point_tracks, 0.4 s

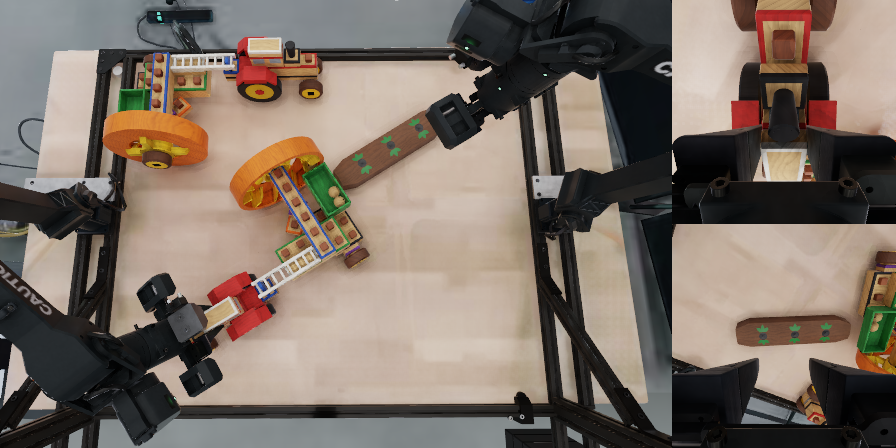R 197 -159 595, -17 11 98, -84 51 -20, 44. L -209 161 669, 44 -10 89, -53 -83 17, 31. Camera 805, 0 -20 -98
0: (516.6, 81.1, 0.477)
1: (483.8, 108.6, 0.601)
2: (450.8, 128.1, 0.588)
10: (151.0, 346.2, 0.562)
11: (205.0, 306.4, 0.673)
12: (219.4, 333.0, 0.664)

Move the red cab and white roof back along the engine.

0: (516.9, 81.0, 0.477)
1: (484.3, 108.3, 0.601)
2: (450.4, 128.2, 0.588)
10: (137.3, 355.0, 0.560)
11: (197.6, 321.8, 0.669)
12: (203.1, 332.2, 0.666)
